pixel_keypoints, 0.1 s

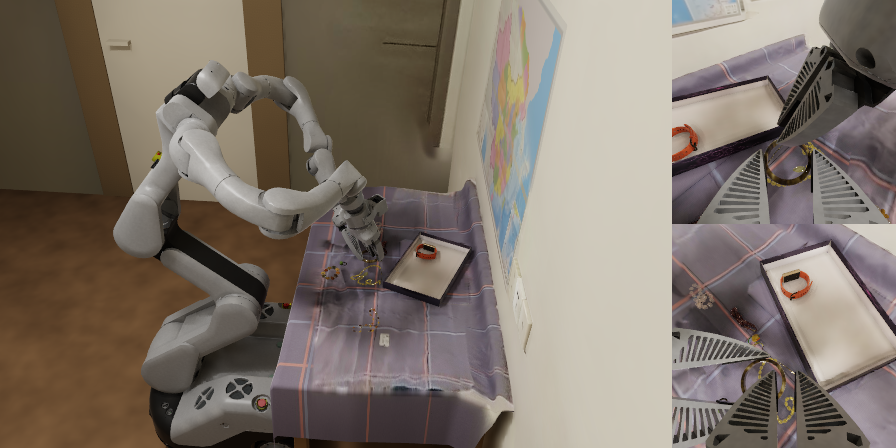R 129 99 1925, 31 62 72, 63 44 -65, 24. L 104 91 1957, 47 88 -10, -78 36 -51, 60. Camera 1255, 0 -83 -56

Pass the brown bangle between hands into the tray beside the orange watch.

R529515503534543504545555501 L515493500524548501540536499
